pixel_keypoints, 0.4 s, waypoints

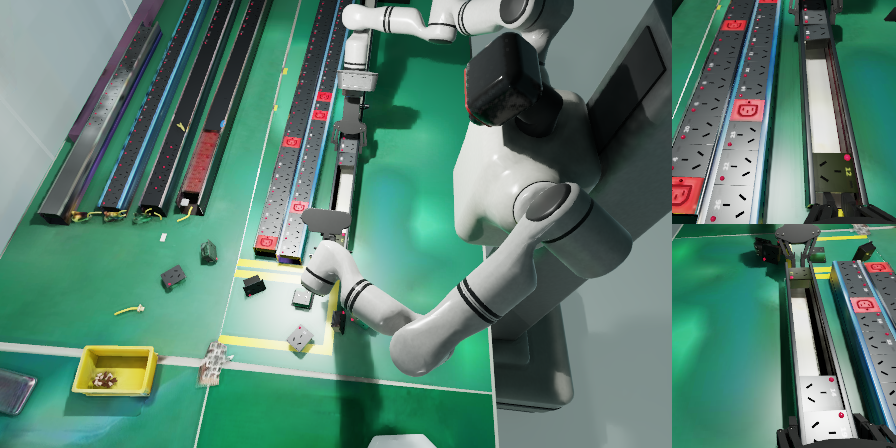R 35 -214 1225, -7 91 41, -99 -10 7, 61. L -4 67 1075, 6 -5 100, 99 11 -6, 12. Camera 1014, 0 -51 -86

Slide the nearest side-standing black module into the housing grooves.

R516320500520386501505384499 L496549464509547469487548468
